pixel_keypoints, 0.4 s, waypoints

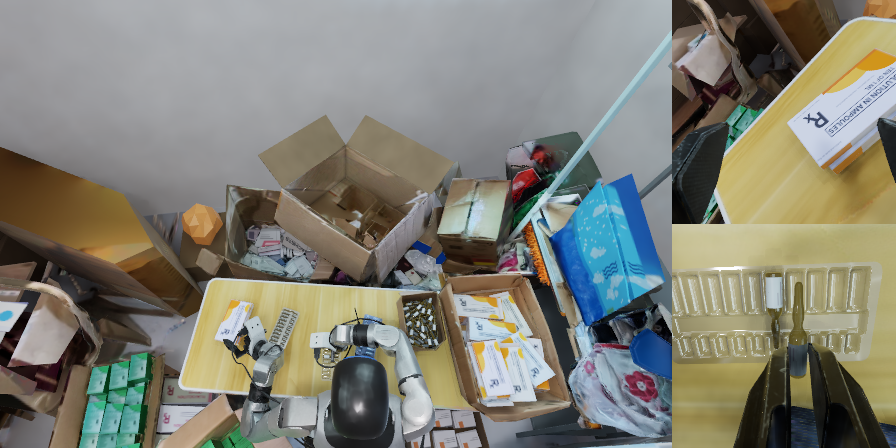R -3 431 1171, -12 57 81, 6 -81 58, 9. L -317 353 1101, -79 -21 58, 62 -24 75, 81. Camera 1249, 0 -57 -82

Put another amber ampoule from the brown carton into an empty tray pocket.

R504674508499694509499685504 L426687500415652503387676496
